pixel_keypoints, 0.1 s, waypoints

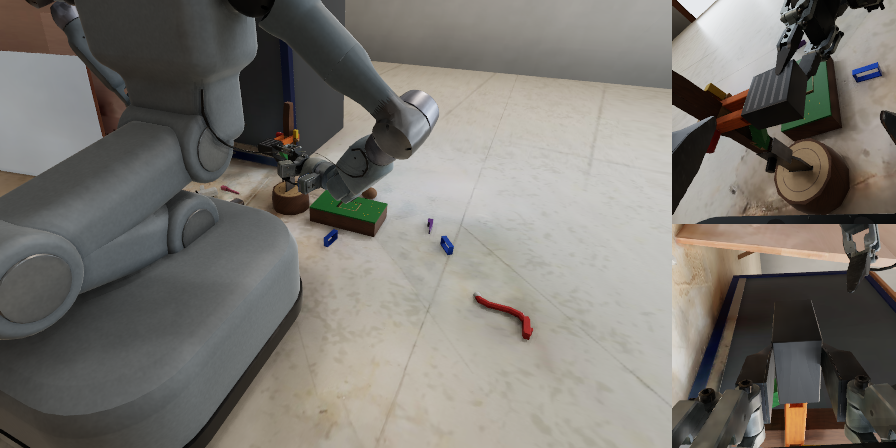R -193 -227 1227, -73 -41 54, 3 -81 -58, 29. L -289 -260 1211, 93 33 16, -26 90 -34, 101. Camera 755, 0 -83 -56

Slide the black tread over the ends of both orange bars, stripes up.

R466408506441393499441385513 L368352500398400498413348501
